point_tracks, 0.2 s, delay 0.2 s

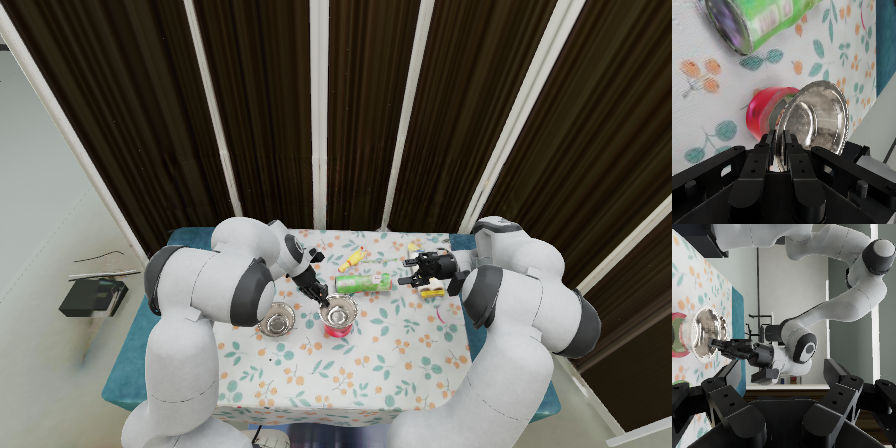R 200 147 1026, -98 11 -14, 3 -69 -72, 85. L -41 264 1147, 50 79 37, 70 -11 -71, 9. Camera 1113, 3 -69 -73
0: (440.2, 267.7, 1.044)
1: (399.9, 282.8, 1.064)
2: (405.7, 262.3, 0.988)
10: (304.6, 276.4, 1.104)
11: (326.6, 302.7, 1.137)
12: (320.8, 302.3, 1.158)

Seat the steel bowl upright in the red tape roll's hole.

0: (440.2, 267.6, 1.043)
1: (399.9, 282.8, 1.064)
2: (405.7, 262.3, 0.988)
10: (304.9, 278.1, 1.114)
11: (325.9, 303.9, 1.151)
12: (321.9, 303.5, 1.166)
